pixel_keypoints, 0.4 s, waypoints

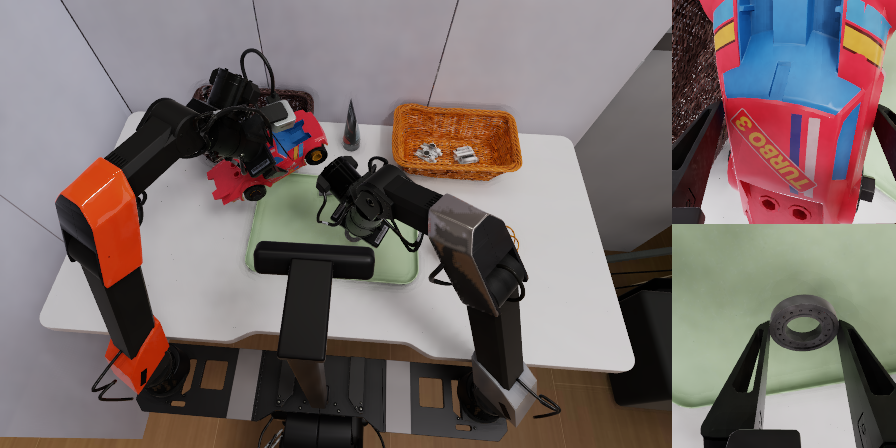R 40 15 824, -9 23 97, 85 53 -4, 39. L -125 -142 765, 35 -4 94, 47 87 -14, 90. Camera 799, 1 -49 -87

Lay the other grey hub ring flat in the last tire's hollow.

R525498475503480474524491487 L401376500444414504428369497
